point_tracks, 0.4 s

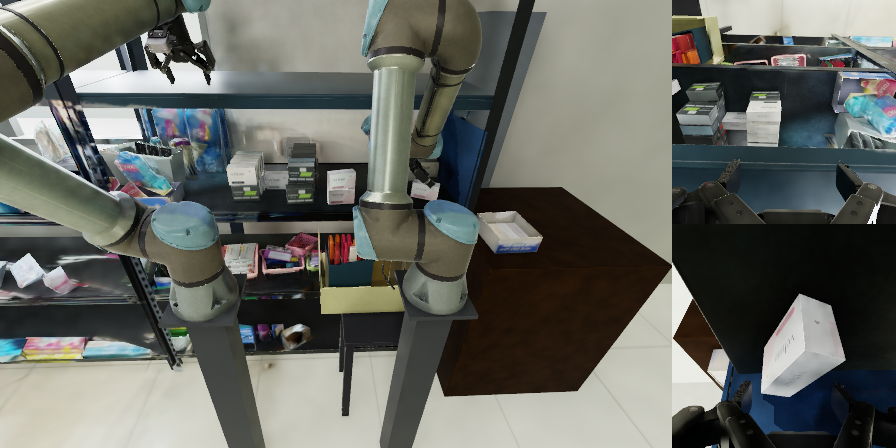R 341 -161 1185, 73 56 39, -1 -56 83, 75. L -379 -372 847, -3 48 88, -100 3 -5, 88. Camera 697, 2 -84 -54
0: (408.0, 159.3, 1.139)
1: (432.5, 186.1, 1.146)
2: (425.9, 174.5, 1.225)
10: (172.4, 36.6, 0.742)
11: (170.4, 82.0, 0.844)
12: (212.3, 81.8, 0.850)

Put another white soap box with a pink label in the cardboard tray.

0: (409.2, 162.4, 1.143)
1: (432.1, 186.3, 1.168)
2: (428.5, 179.9, 1.211)
